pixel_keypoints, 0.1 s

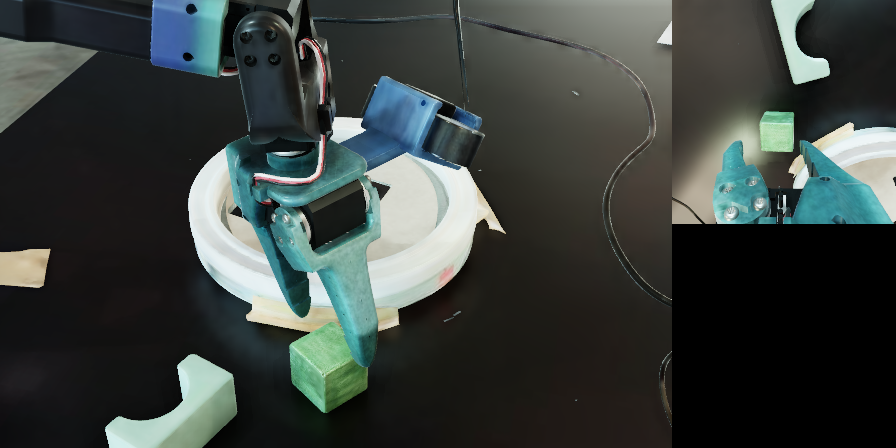R -8 45 488, 9 83 56, -61 -40 68, 46. Camera 373, -2 -80 -60

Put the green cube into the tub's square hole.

R459358519522710521450624513
